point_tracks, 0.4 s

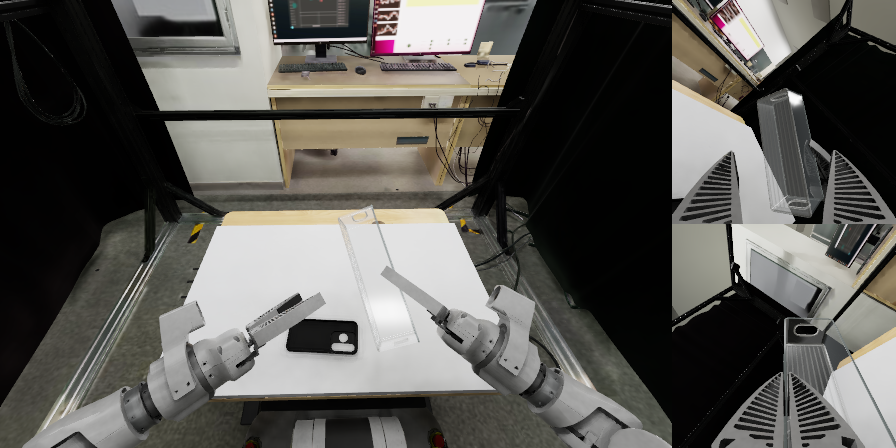R 96 90 478, -77 -55 33, 24 23 94, 4. L -53 133 475, 79 -42 44, 38 -23 -90, 119. Base. Camera 641, 0 -71 -70
0: (452.0, 320.0, 0.439)
1: (389.8, 274.5, 0.467)
2: (390.5, 275.2, 0.490)
10: (240.9, 341.9, 0.422)
11: (318.4, 301.1, 0.412)
12: (296.1, 299.0, 0.537)
base: (0.000, 0.000, 0.000)

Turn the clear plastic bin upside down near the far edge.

0: (442.6, 322.3, 0.444)
1: (385.5, 272.8, 0.461)
2: (384.4, 273.7, 0.481)
10: (245.8, 337.2, 0.438)
11: (317.1, 298.6, 0.412)
12: (305.0, 297.3, 0.543)
